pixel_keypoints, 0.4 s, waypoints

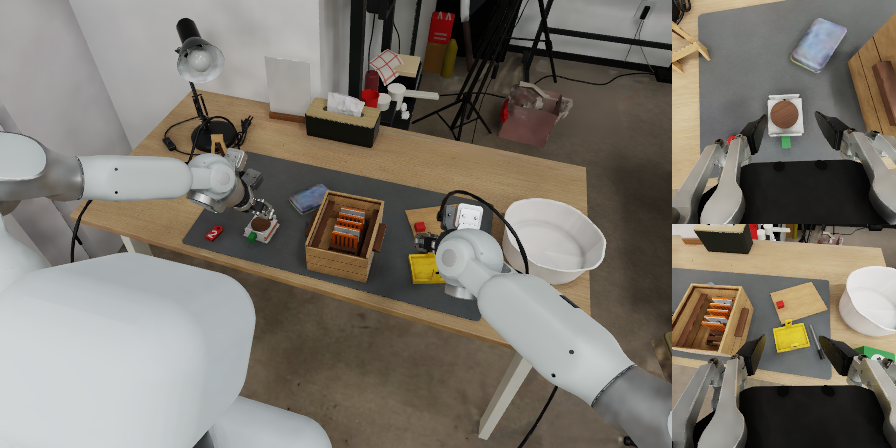R 228 41 991, 10 -1 99, 99 13 -10, 75. L -201 -24 1198, 16 26 95, 93 28 -24, 66. Camera 968, 0 -66 -75

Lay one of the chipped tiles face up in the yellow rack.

R612533500581524500628533500 L446458442477485449442471449
